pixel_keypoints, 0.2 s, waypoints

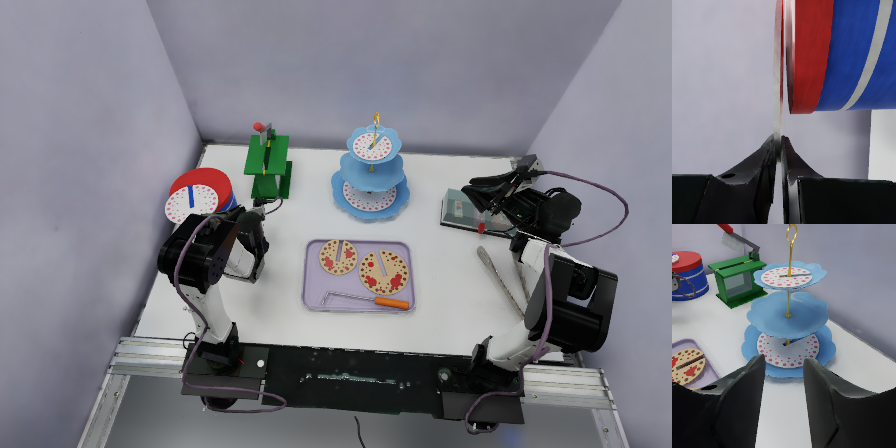R 327 -95 854, -75 -61 26, 66 -61 44, 31. L -354 -19 953, -72 -55 42, 1 60 80, 4. Camera 921, 1 -56 -83

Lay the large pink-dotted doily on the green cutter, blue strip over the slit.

R677486500628451498640432502 L398516478372481476371476483
